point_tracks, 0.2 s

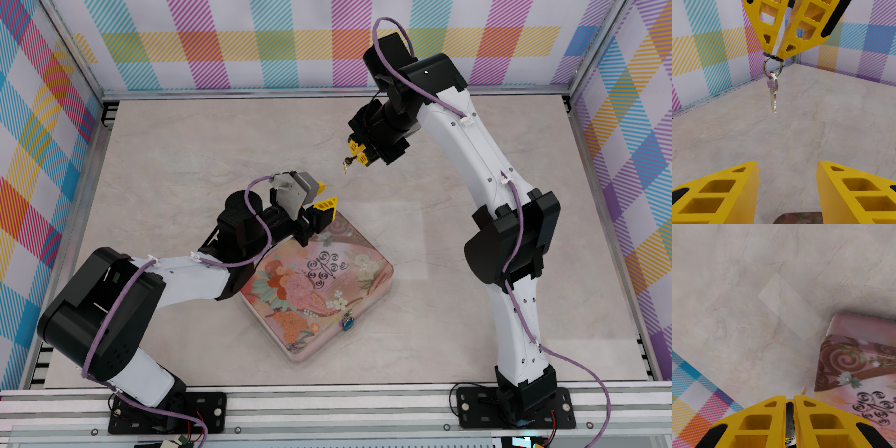R 43 -126 903, -40 32 86, 60 80 -1, 4. L -19 -51 918, 77 -48 42, 63 67 -39, 32. Camera 943, -1 -49 -87
0: (393.7, 120.1, 0.800)
1: (355.9, 148.1, 0.903)
2: (364.1, 158.8, 0.903)
10: (271.0, 227.8, 0.868)
11: (334.6, 205.1, 0.908)
12: (316.7, 186.5, 0.928)

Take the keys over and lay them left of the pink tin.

0: (395.8, 118.2, 0.788)
1: (356.5, 146.7, 0.890)
2: (363.3, 155.8, 0.890)
10: (273.5, 223.8, 0.865)
11: (336.8, 199.7, 0.903)
12: (318.6, 181.6, 0.924)
